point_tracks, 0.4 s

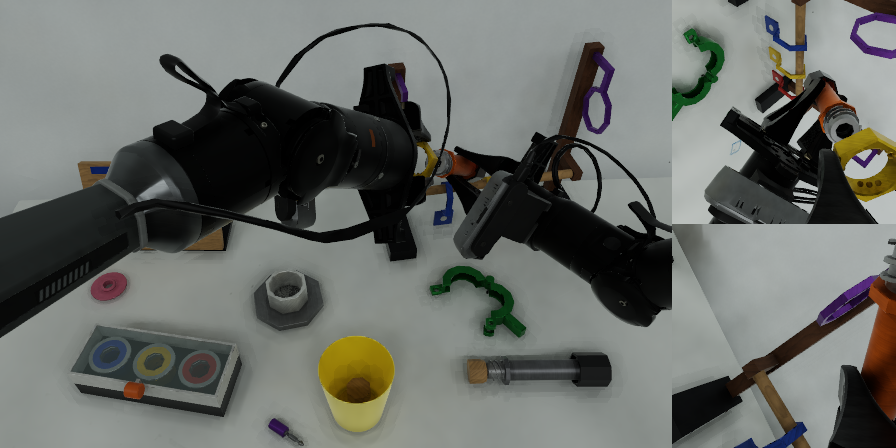R 139 -65 636, -58 -55 60, 45 -83 -32, 22. L 75 -60 529, 51 -4 86, -6 -100 -1, 34. Camera 579, -4 -70 -71
0: (545.8, 224.0, 0.564)
1: (450.2, 181.8, 0.643)
2: (469.7, 149.6, 0.629)
10: (354.6, 151.3, 0.426)
11: (414.4, 131.5, 0.529)
12: (418.1, 188.9, 0.529)

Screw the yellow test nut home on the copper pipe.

0: (545.8, 224.0, 0.564)
1: (455.3, 173.5, 0.639)
2: (464.6, 158.1, 0.633)
10: (373.4, 155.3, 0.448)
11: (428.5, 151.7, 0.551)
12: (429.6, 172.2, 0.552)
